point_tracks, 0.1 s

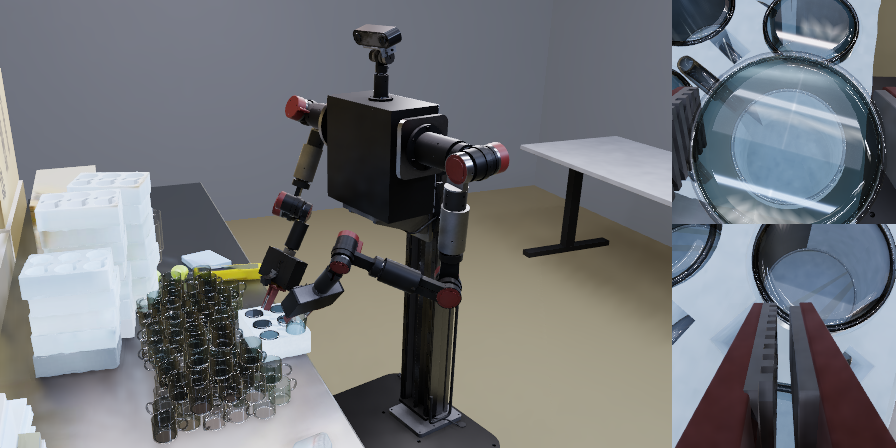R -198 233 1938, -39 92 0, -62 -27 73, 4. L -106 247 1826, -40 51 76, 82 -18 55, 53. Base. Camera 964, 0 -94 -34
0: (283.3, 266.7, 1.938)
1: (269.1, 306.8, 1.929)
2: (264.6, 303.8, 1.947)
10: (313.2, 296.4, 1.735)
11: (307.9, 312.1, 1.846)
12: (285.1, 319.1, 1.806)
base: (0.000, 0.000, 0.000)

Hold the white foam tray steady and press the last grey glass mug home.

0: (283.4, 267.7, 1.939)
1: (269.1, 307.6, 1.931)
2: (264.8, 304.8, 1.947)
10: (313.2, 297.7, 1.737)
11: (306.4, 313.8, 1.845)
12: (287.0, 319.8, 1.811)
